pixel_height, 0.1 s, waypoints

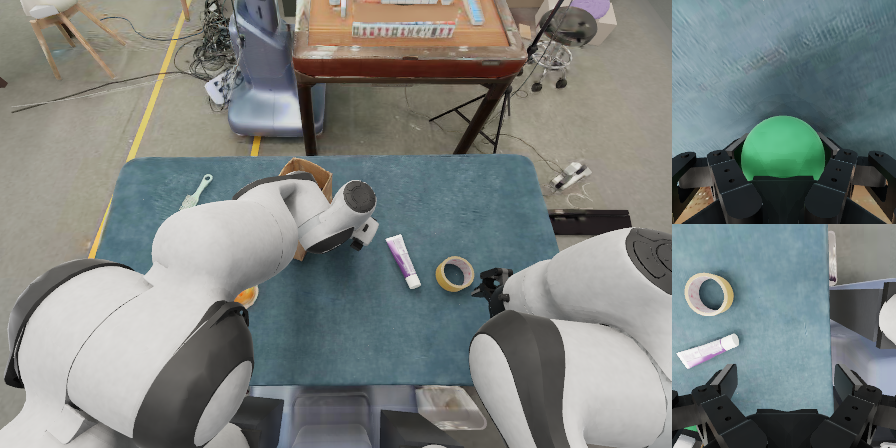R 259 552 54, -3 100 -3, -11 -4 -99, 85. L -10 823 334, -17 97 16, -49 6 -87, 53. Camera 852, 0 92 40, 100 0 0

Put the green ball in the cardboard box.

L332228064499499500461
